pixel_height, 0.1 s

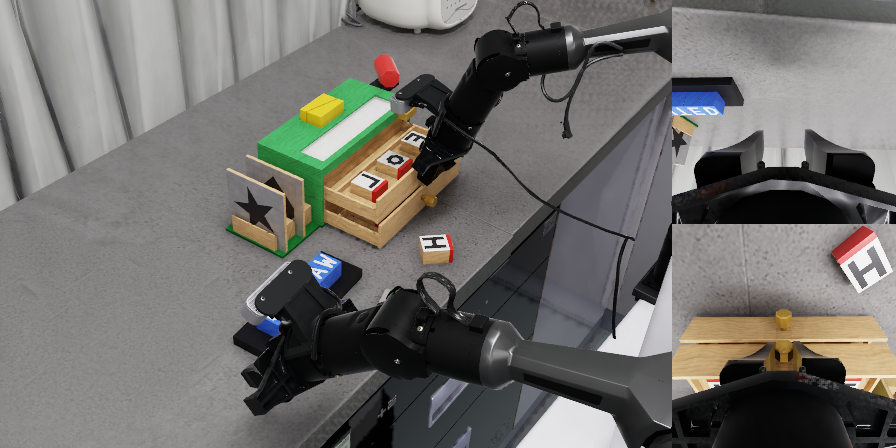R 140 725 1014, -30 93 21, -59 -1 -81, 17. L -75 689 611, -61 67 43, -57 0 -82, 40. Camera 806, 0 63 78, 100 0 0

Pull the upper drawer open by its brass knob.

R435178075499501498483 L267362117500500500501
